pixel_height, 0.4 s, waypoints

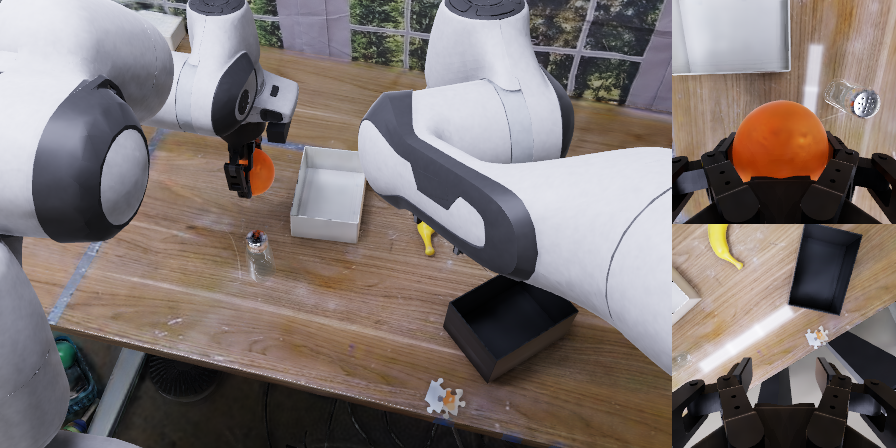R 131 703 512, 1 100 -1, 68 -1 -73, 57. L -137 856 733, 2 100 2, -15 2 -99, 70. Camera 1003, 0 80 59, 100 0 0

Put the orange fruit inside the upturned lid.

R442228300500500500501 L330153135498497503485
